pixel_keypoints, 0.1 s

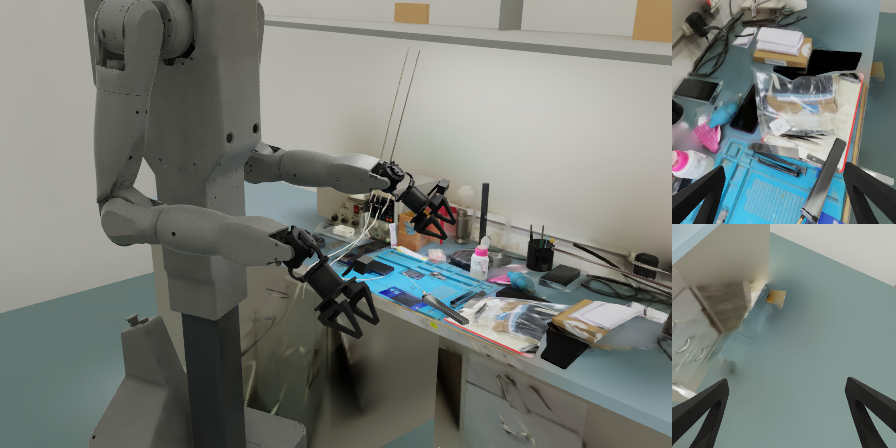R 58 202 1351, 67 72 -16, -42 19 -89, 89. L 303 12 1849, 75 66 -2, -42 45 -79, 89. Base. Camera 879, 0 -94 -34

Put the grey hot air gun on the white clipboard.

R489585500538640498519664502 B510499500
